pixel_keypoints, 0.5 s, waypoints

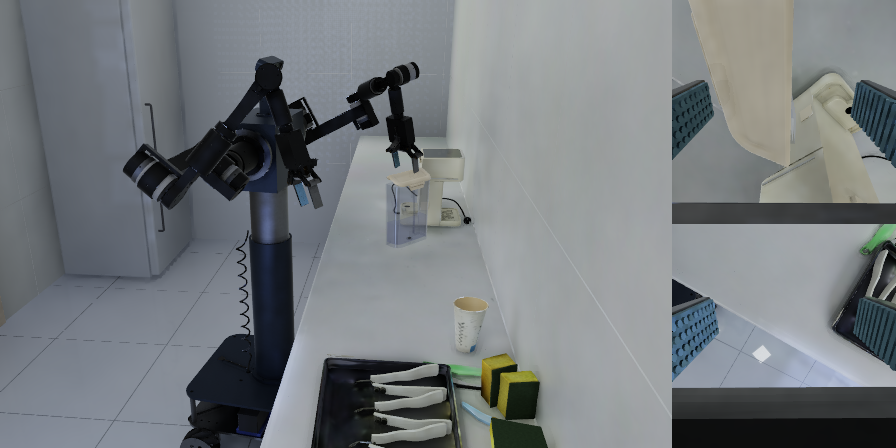R -63 -46 1595, 30 92 24, 42 10 -90, 84. L 260 -199 2229, 19 85 48, -64 -26 72, 84. Base. Camera 852, 0 -94 -34

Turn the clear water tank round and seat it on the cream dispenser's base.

R462410500469472500484476500 L570378494 B500500500
